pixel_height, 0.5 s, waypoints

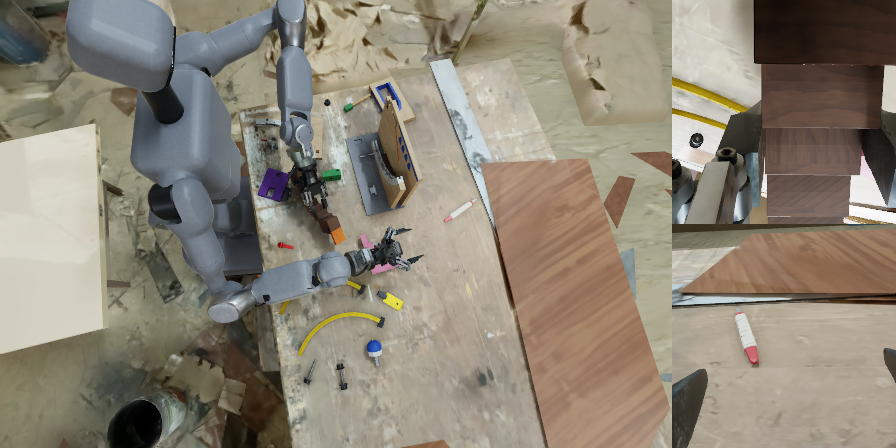R 265 934 195, 90 29 33, 35 -1 -94, 88. L -50 1021 316, 23 68 -69, 81 26 52, 41. Camera 1088, 1 96 26, 100 -1 0

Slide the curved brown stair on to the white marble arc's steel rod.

L324205076487461513459
